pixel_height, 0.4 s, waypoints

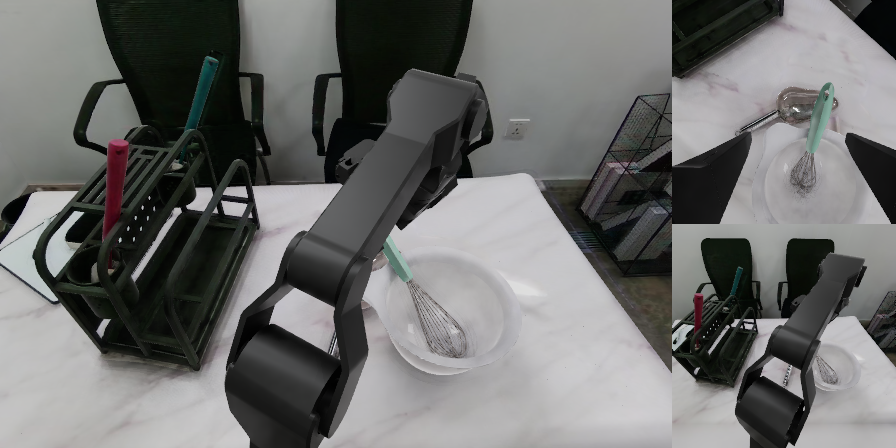R 63 402 398, -19 92 35, 72 -11 68, 86. Camera 642, 1 70 71, 100 -1 0

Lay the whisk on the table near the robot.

R414245226499498500501
